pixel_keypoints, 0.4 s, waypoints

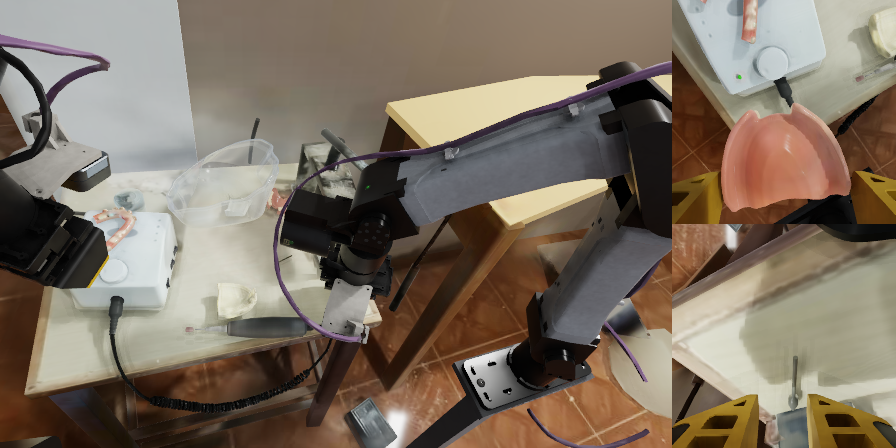R 21 96 632, -9 44 90, -98 -22 1, 21. L -279 34 397, -8 47 88, 95 31 -7, 60. Camera 549, 16 -65 -74

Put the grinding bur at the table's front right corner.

R518556516519599513498592513 L138454500254569500186533500
